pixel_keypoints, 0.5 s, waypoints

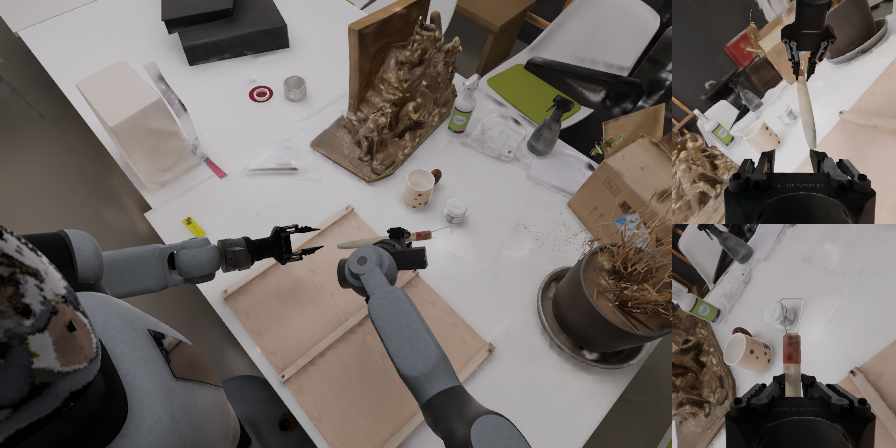R 183 36 1016, 41 -16 90, 15 98 11, 19. L -42 36 1020, 89 -15 44, 12 99 10, 42. Camera 1054, 0 -52 -85

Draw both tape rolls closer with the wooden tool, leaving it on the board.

R555525508569504507569515505 L442536505489539504486508503
